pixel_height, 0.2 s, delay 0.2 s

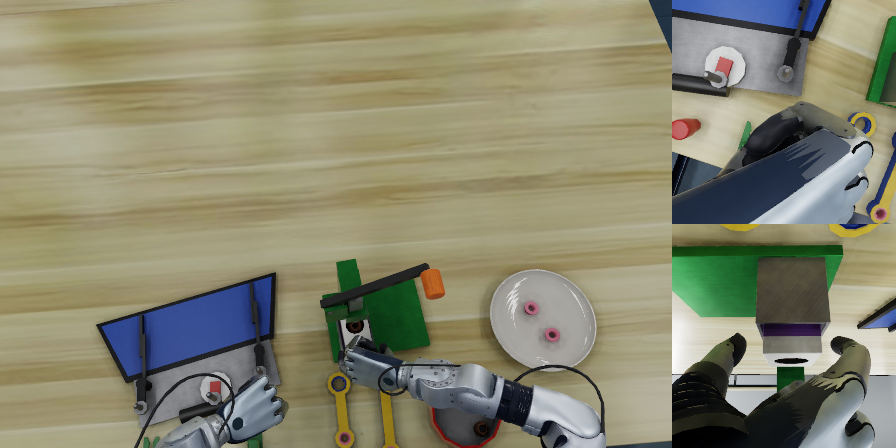R 26 929 208, -12 68 72, -99 0 -17, 58, tips 17 60 138, 18 132 135, -1 78 86, -15 79 84, -29 84 78. L -134 894 114, -6 96 28, 91 -6 42, 28, tips -6 79 133, -8 120 132, 4 82 83, 18 84 81, 32 88 73. Camera 1030, -2 90 43, 100 2 0

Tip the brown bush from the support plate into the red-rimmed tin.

R362347106501499502505t500500500i500500500 L262405135500500500504t500500500i500500500
